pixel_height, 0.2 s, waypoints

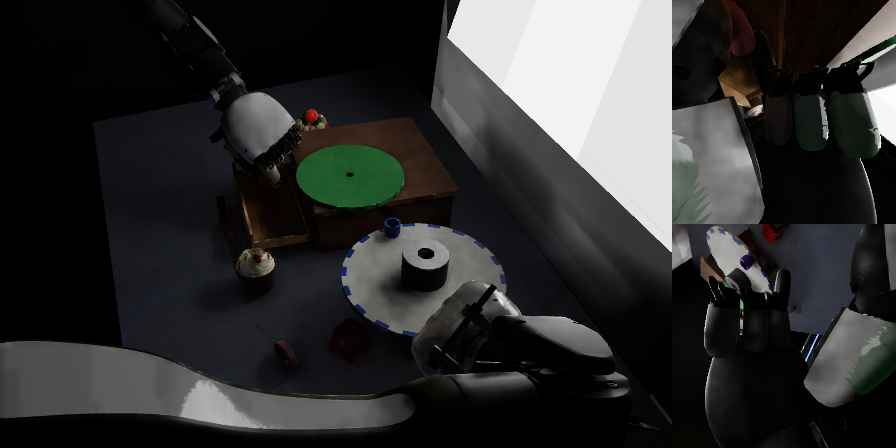R 152 526 363, 10 99 -4, 29 -7 -96, 71, tips 27 121 71, 30 27 78, 19 75 5, 35 73 -7, 50 72 -24. L -113 632 882, -16 97 -19, 77 0 -64, 19, tips 39 -100 65, 38 -54 68, 19 -76 8, 34 -74 -5, 46 -74 -24. Camera 667, 0 64 77, 100 0 0

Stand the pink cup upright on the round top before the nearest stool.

R487394147499484484505t500500500i500500500 L267169054497500499481
